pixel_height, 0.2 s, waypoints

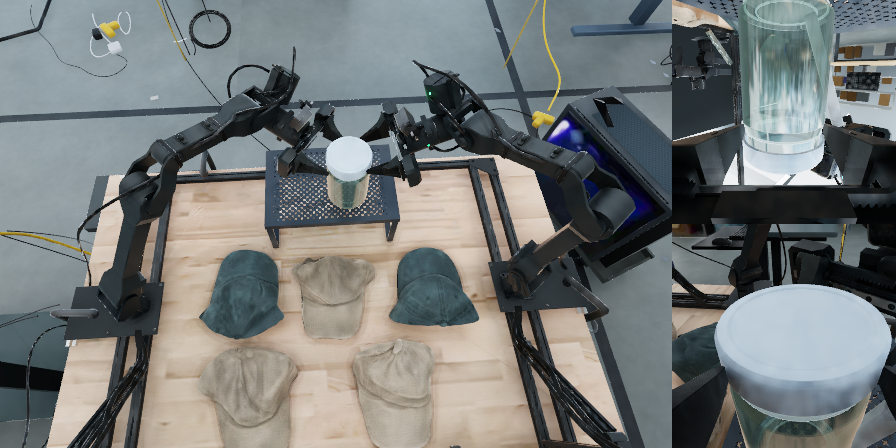R 64 665 487, -93 30 -20, -20 2 98, 76. L -4 689 498, 84 19 -52, 52 2 85, 80. Camera 940, 0 90 44, 100 0 0

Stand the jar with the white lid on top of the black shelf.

R370155277501500500504 L333158250499499499500
